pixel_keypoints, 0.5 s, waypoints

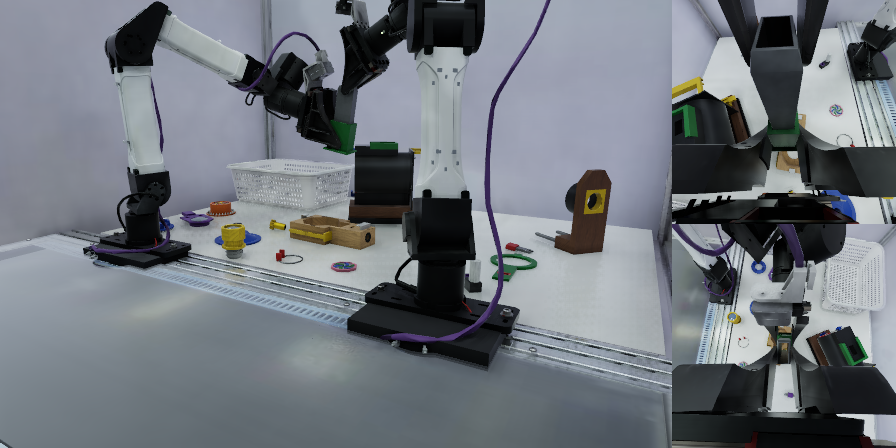R 24 -284 983, -75 39 53, 45 -29 84, 21. L 9 -182 1025, 85 39 -35, -48 29 -83, 32. Camera 284, 0 -97 -23

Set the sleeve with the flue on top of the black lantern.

R559240498502291481519288515 L458348501502376514506374489
